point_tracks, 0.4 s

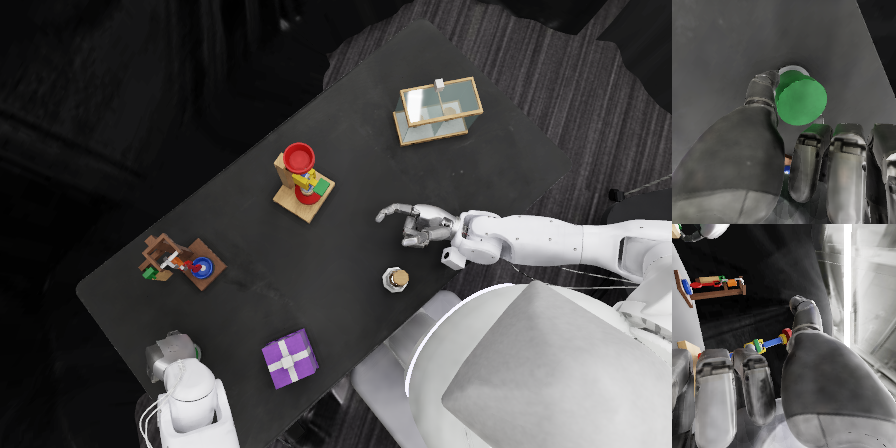R 126 24 869, -83 40 -40, 56 50 -67, 78, tips -56 -54 201, -56 -145 200, -22 -77 98, -3 -78 93, 16 -85 82. L -355 309 893, -37 47 80, -66 -74 13, 69, tips -58 54 200, -58 134 199, -28 75 100, -8 77 94, 9 86 86. Camera 996, 0 -19 -98
0: (433.6, 214.0, 0.916)
1: (379.6, 223.9, 0.901)
2: (408.8, 247.0, 0.836)
3: (-0.056, -0.054, 0.201)
4: (-0.056, -0.145, 0.200)
5: (-0.022, -0.077, 0.098)
6: (-0.003, -0.078, 0.093)
7: (0.016, -0.085, 0.082)
10: (181.9, 349.1, 0.798)
11: (166.7, 345.5, 0.899)
12: (190.8, 376.4, 0.888)
13: (-0.058, 0.054, 0.200)
14: (-0.058, 0.134, 0.199)
15: (-0.028, 0.075, 0.100)
16: (-0.008, 0.077, 0.094)
17: (0.009, 0.086, 0.086)

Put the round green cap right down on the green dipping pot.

0: (433.6, 213.9, 0.916)
1: (379.3, 223.6, 0.902)
2: (409.1, 247.2, 0.835)
3: (-0.056, -0.054, 0.202)
4: (-0.056, -0.144, 0.200)
10: (183.7, 345.3, 0.771)
11: (166.5, 340.2, 0.873)
12: (194.2, 375.7, 0.860)
13: (-0.059, 0.051, 0.200)
14: (-0.060, 0.139, 0.199)
